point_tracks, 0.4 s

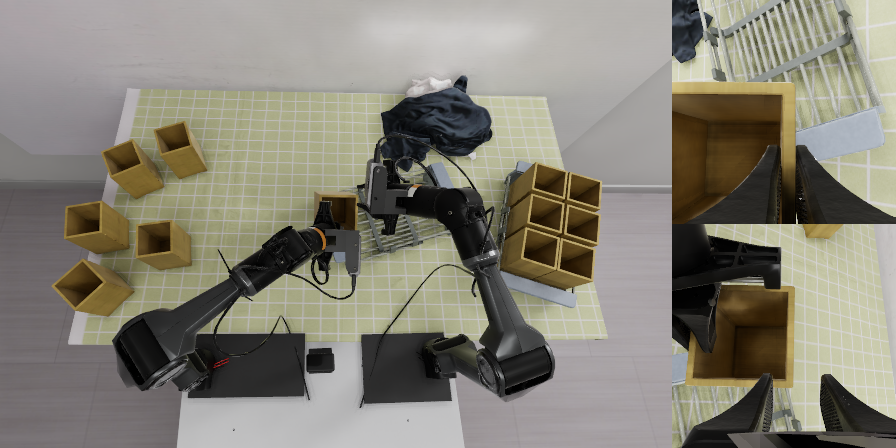R 58 -59 755, -63 -12 77, 1 -99 -15, 30. L 5 17 815, 37 -12 92, -2 99 14, 6. Camera 982, 4 -35 -94
0: (408.8, 199.7, 0.663)
1: (363.4, 207.8, 0.759)
2: (363.8, 183.8, 0.752)
10: (315.8, 240.2, 0.705)
11: (337.9, 237.1, 0.817)
12: (338.1, 225.6, 0.813)

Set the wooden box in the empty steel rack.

0: (408.5, 199.2, 0.664)
1: (363.3, 206.5, 0.760)
2: (363.8, 182.7, 0.752)
10: (317.0, 239.2, 0.696)
11: (340.8, 233.9, 0.806)
12: (340.9, 225.0, 0.803)
